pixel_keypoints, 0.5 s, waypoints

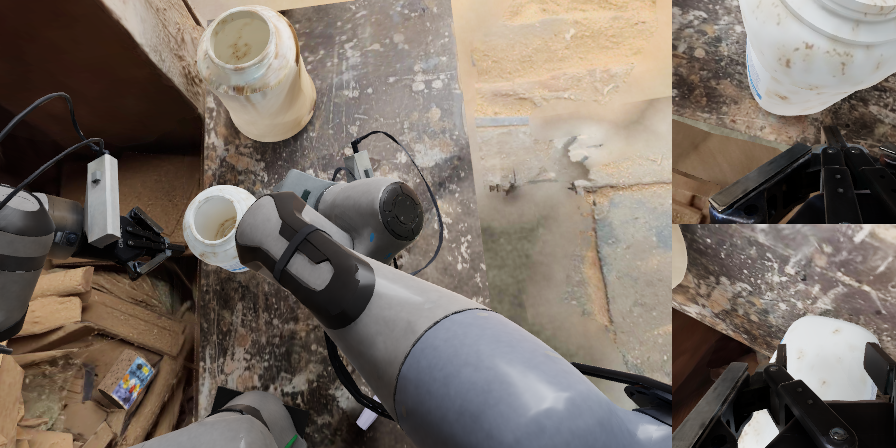R -93 -8 834, -49 2 87, 31 94 15, 62. L -275 45 813, 65 21 73, 26 85 -47, 1. Camera 861, -13 -25 -96

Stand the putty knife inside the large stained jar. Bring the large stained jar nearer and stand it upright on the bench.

R496481465466458485472523469 L251477395323515422322501419
